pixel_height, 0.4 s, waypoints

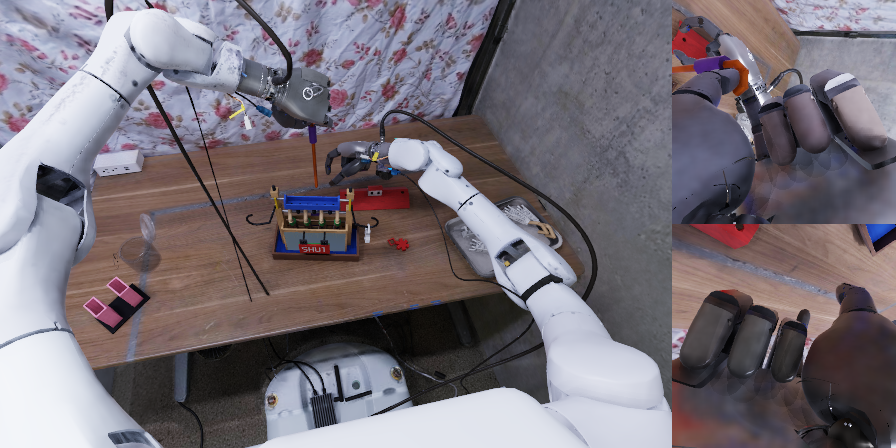R -12 717 653, -52 83 -19, 15 -13 -98, 36, tips -47 -133 237, -47 -180 242, -20 -140 138, -1 -141 133, 16 -150 128. L -52 479 589, -3 72 69, 97 -15 19, 0, tips -73 159 205, -77 170 213, -43 153 124, -25 150 119, -9 162 112. Camera 878, 0 83 57, 100 0 0

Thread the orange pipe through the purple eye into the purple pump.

R332177161500500500499t500500500i500500500m500500500r500500500 L311141359500500501500i500500500
